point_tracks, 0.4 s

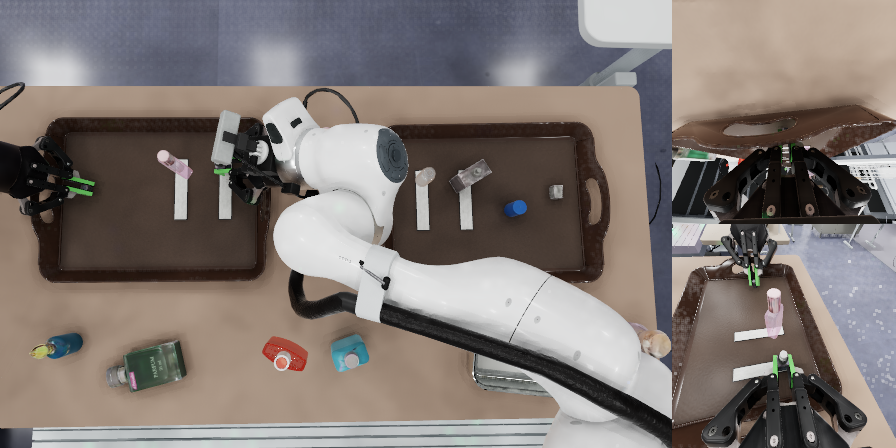R -190 -100 826, -80 -4 60, 14 -98 11, 18. L -437 -64 830, 54 18 82, 17 -98 10, 12. Camera 854, 3 -10 -99
0: (275.9, 163.6, 0.755)
1: (223.4, 176.8, 0.824)
2: (227.0, 155.1, 0.828)
10: (6.0, 168.0, 0.731)
11: (84.9, 178.0, 0.832)
12: (80.7, 196.3, 0.828)

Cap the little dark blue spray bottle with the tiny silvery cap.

0: (275.9, 163.4, 0.755)
1: (224.1, 171.4, 0.826)
2: (226.0, 160.0, 0.828)
10: (6.8, 158.4, 0.699)
11: (87.7, 175.6, 0.798)
12: (84.3, 187.4, 0.796)
